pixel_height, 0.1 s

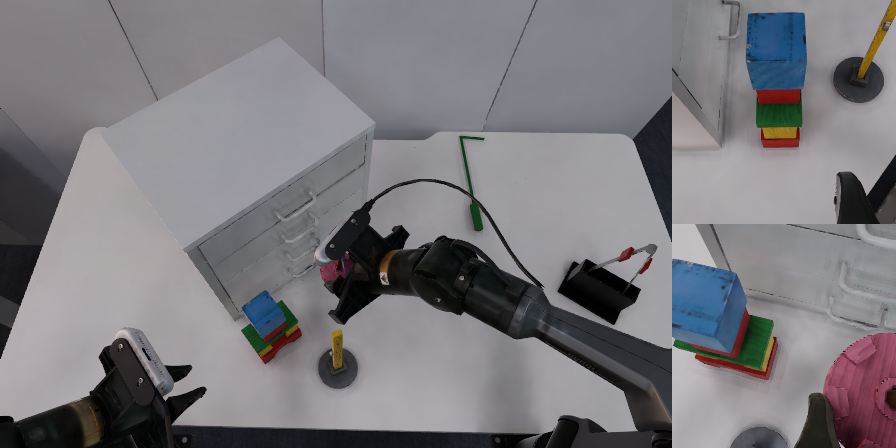R 9 636 265, -49 81 33, 59 2 81, 55. L -200 621 99, 51 74 44, 64 1 -77, 29. Camera 892, -1 88 48, 100 1 0

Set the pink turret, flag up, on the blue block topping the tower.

R320277262501491499490 L191387267499501500501
